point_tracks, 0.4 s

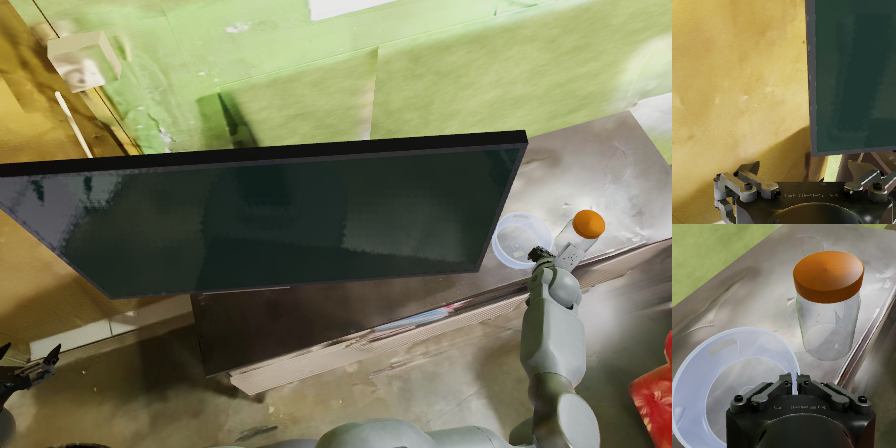R 540 69 1337, 32 -23 92, 80 59 -13, 6. L -608 241 1047, 3 -46 89, 100 1 -2, 102. Camera 1286, 0 -45 -89
0: (547.6, 264.6, 1.227)
1: (540.6, 247.7, 1.339)
2: (549.3, 253.8, 1.336)
10: (-0.3, 387.0, 0.941)
11: (65.2, 343.8, 1.046)
12: (5.8, 342.6, 1.048)

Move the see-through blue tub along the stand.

0: (550.2, 272.3, 1.228)
1: (544.0, 255.4, 1.340)
2: (550.7, 260.1, 1.337)
